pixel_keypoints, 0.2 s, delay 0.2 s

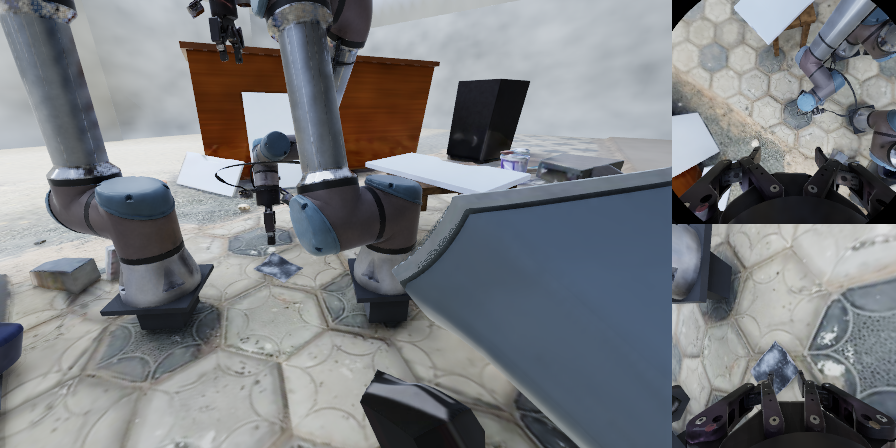R -204 55 879, 8 100 -2, -17 3 98, 40. L -326 -509 869, 3 90 43, -18 43 -88, 87. Camera 479, 0 -92 -40

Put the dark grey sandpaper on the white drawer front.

R434479510437535505438533515 L390190500387257495406262505
